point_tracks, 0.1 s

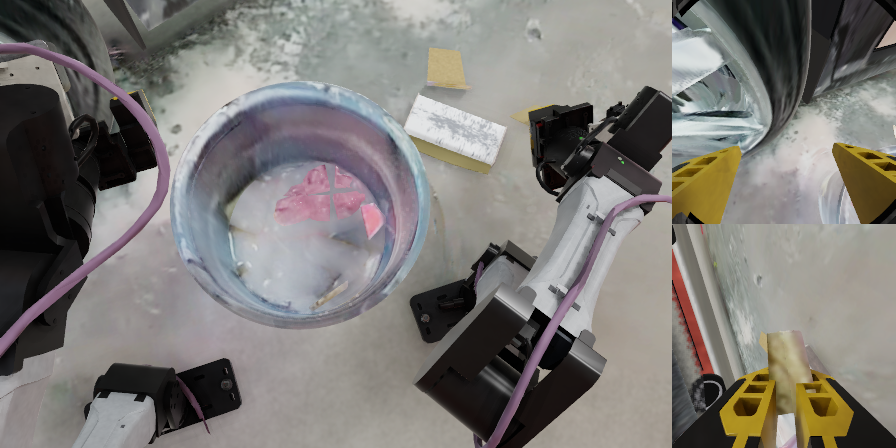R 276 -134 768, -13 -49 86, 24 83 50, 10. L -253 -101 545, -24 -61 75, 96 -29 8, 94. Camera 796, 1 -26 -96
0: (582.2, 160.1, 0.664)
1: (536.8, 116.0, 0.761)
2: (538.1, 136.1, 0.776)
10: (59.0, 189.4, 0.454)
11: (132.8, 103.4, 0.549)
12: (16.0, 135.6, 0.540)

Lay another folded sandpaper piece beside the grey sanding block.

0: (582.2, 155.5, 0.683)
1: (541.8, 108.9, 0.776)
2: (542.1, 121.8, 0.787)
10: (59.0, 189.4, 0.454)
11: (132.7, 103.4, 0.549)
12: (15.8, 135.6, 0.540)
